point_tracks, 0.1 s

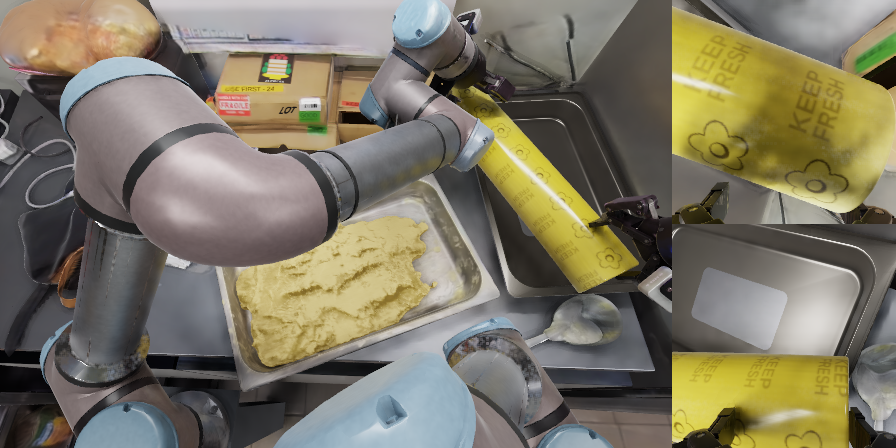R 449 43 587, -11 14 98, 38 92 -9, 88. L 320 -286 749, 66 4 75, -60 -58 56, 87. Camera 769, -3 -44 -90
0: (683.9, 243.2, 0.469)
1: (591.7, 219.9, 0.592)
2: (620.7, 280.0, 0.582)
10: (465.4, 68.1, 0.659)
11: (467.0, 80.3, 0.778)
12: (509.2, 98.7, 0.719)

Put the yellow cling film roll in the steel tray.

0: (679.5, 241.5, 0.472)
1: (591.1, 216.6, 0.595)
2: (616.6, 277.3, 0.586)
10: (476.4, 66.6, 0.664)
11: (478.8, 80.0, 0.782)
12: (519.3, 99.3, 0.721)
